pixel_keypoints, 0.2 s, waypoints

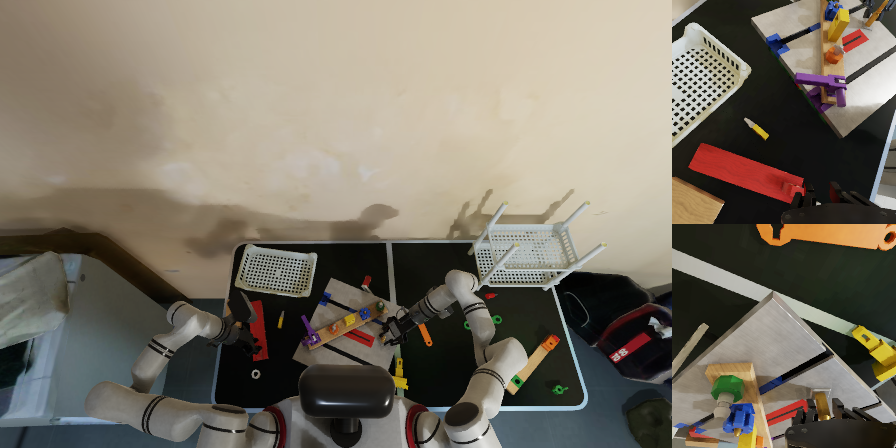R 158 364 1200, -58 62 52, 43 78 -45, 25. L -243 367 1147, 33 46 82, 51 65 -57, 22. Camera 1329, 0 -50 -87

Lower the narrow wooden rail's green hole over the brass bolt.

R578639494548655496557679492 L399667500422686502419673498
